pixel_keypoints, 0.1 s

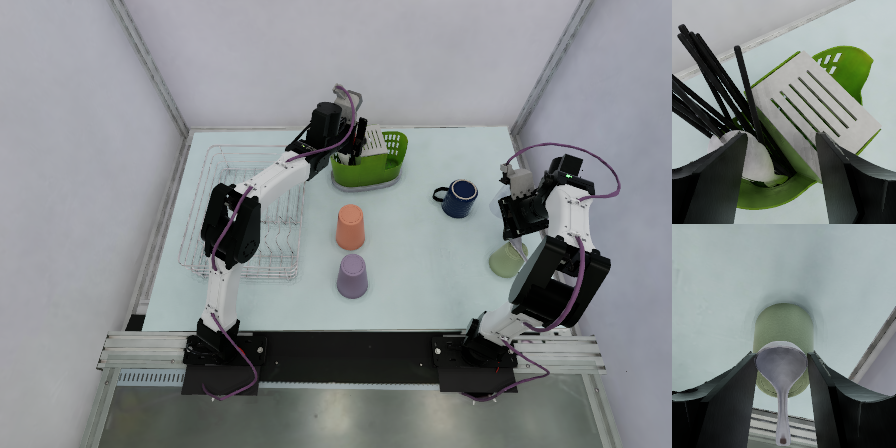R 455 20 949, -9 19 98, 95 -27 14, 39. L 50 -242 1021, 50 -50 71, 86 41 -32, 56. Camera 960, -2 -50 -86

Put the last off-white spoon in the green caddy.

R706499492674512497681508490 L495392493530376492504361495
